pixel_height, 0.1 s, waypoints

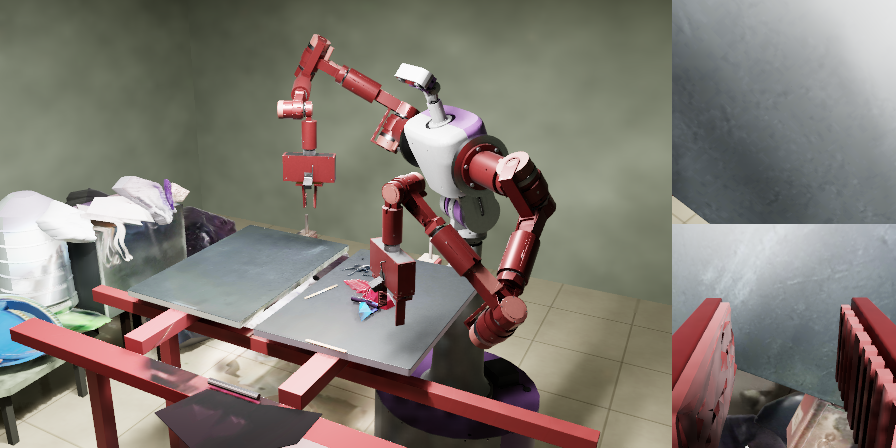R -82 649 1971, 0 100 0, -99 0 10, 25. L 132 732 1401, 2 100 1, -34 -1 94, 92. Camera 810, 0 34 94, 100 0 0

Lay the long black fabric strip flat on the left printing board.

done
